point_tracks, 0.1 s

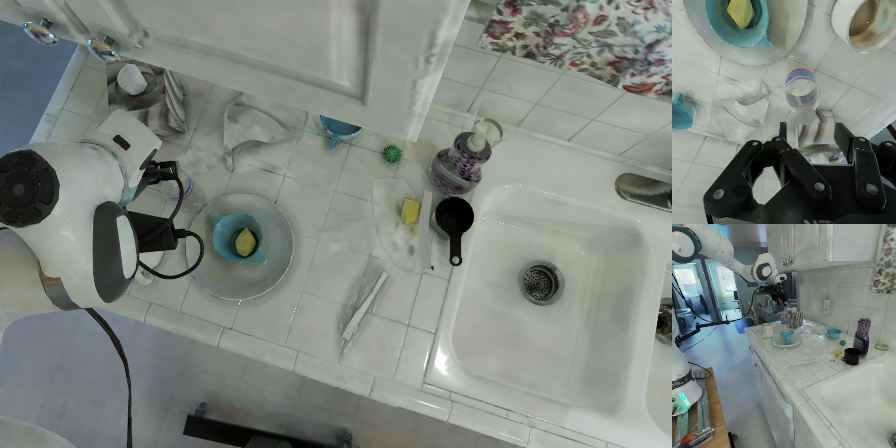R -301 -83 773, -4 -15 99, -99 10 -2, 58. Camera 1191, 0 -22 -97
0: (119.0, 176.6, 0.655)
1: (173.6, 170.0, 0.774)
2: (125.3, 174.8, 0.772)

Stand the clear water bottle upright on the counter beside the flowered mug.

0: (119.0, 176.0, 0.656)
1: (173.7, 169.7, 0.776)
2: (124.9, 174.5, 0.774)
